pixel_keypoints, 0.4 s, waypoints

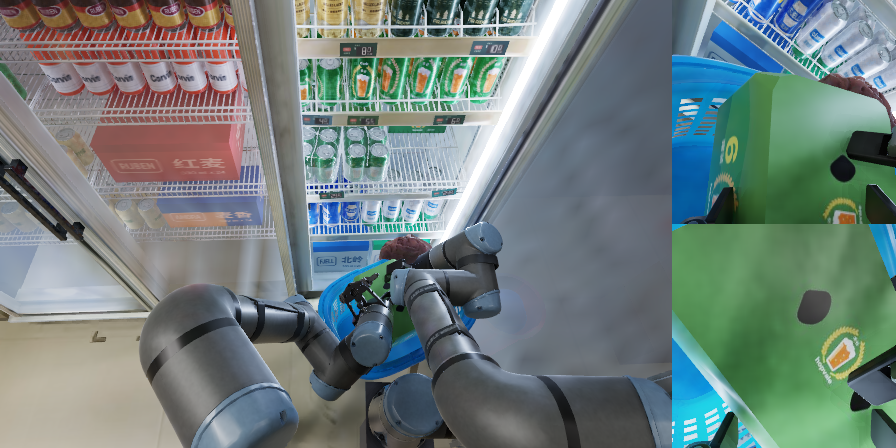R 171 162 1083, -48 43 77, -87 -31 -37, 88. L 117 196 1053, 17 -11 98, 77 -60 -20, 88. Camera 984, 2 -54 -84

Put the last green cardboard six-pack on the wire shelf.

R593562483578592485546576483 L543628478563587478530621482
